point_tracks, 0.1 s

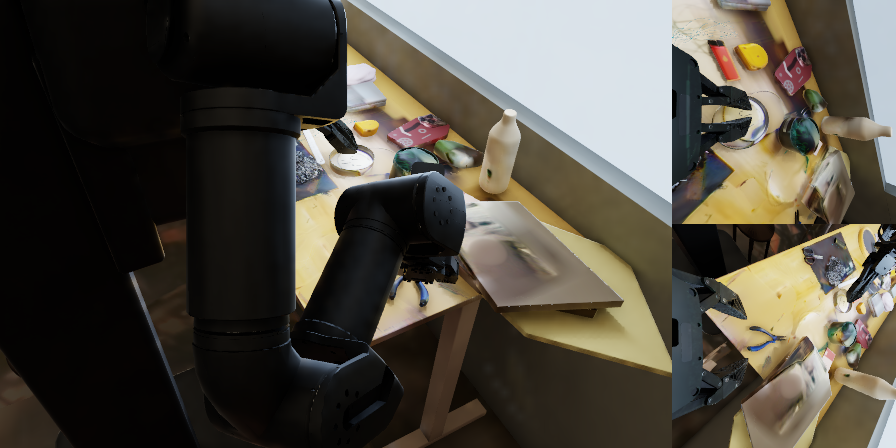R 132 90 925, 7 30 95, 99 11 -11, 76. L 41 -184 1313, 67 61 42, -16 67 -73, 14. Camera 783, 0 -74 -68
0: (417.3, 259.7, 0.811)
1: (384.3, 273.0, 0.930)
2: (440.0, 279.5, 0.920)
10: (319.3, 114.9, 1.263)
11: (351.7, 153.1, 1.301)
12: (353.6, 145.2, 1.325)

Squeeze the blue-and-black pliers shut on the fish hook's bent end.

0: (417.5, 259.6, 0.811)
1: (384.3, 272.9, 0.930)
2: (440.3, 279.5, 0.920)
10: (319.4, 115.1, 1.262)
11: (351.7, 153.5, 1.299)
12: (353.7, 145.5, 1.324)
